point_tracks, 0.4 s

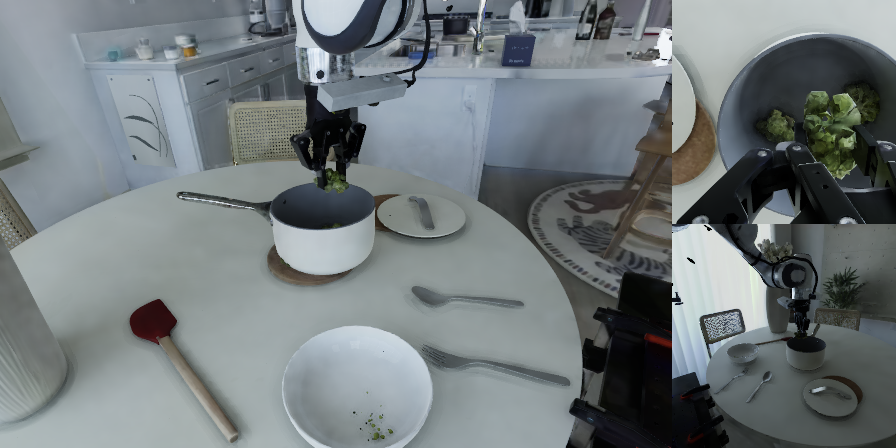R -7 -80 680, 4 86 51, -83 31 -47, 32. Camera 450, -3 -87 -50
0: (328.5, 110.3, 0.619)
1: (343.7, 175.2, 0.692)
2: (319.4, 182.8, 0.668)

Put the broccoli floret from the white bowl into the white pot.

0: (327.0, 112.3, 0.624)
1: (337.7, 178.3, 0.692)
2: (322.3, 183.0, 0.676)
